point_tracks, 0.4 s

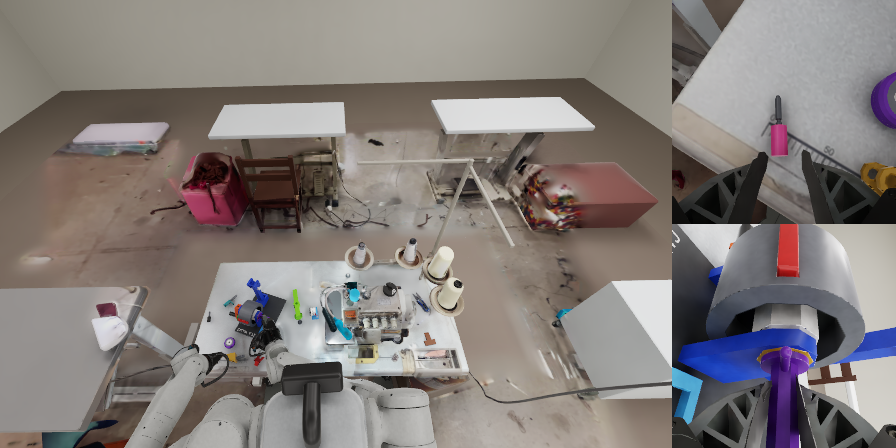R -308 393 1178, -46 -43 78, 11 -90 -43, 16. L -505 553 1105, -17 40 90, 84 -42 34, 29. Camera 1216, -2 -66 -75
0: (271.1, 338.3, 1.085)
1: (263.2, 320.2, 1.186)
2: (263.2, 313.8, 1.171)
10: (200.4, 365.5, 0.997)
11: (214.7, 360.0, 1.113)
12: (202.5, 367.3, 1.097)

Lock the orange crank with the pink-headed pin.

0: (270.7, 338.0, 1.085)
1: (262.6, 318.8, 1.182)
2: (262.6, 315.1, 1.174)
10: (201.5, 364.7, 1.011)
11: (211.9, 361.6, 1.123)
12: (206.9, 364.5, 1.116)
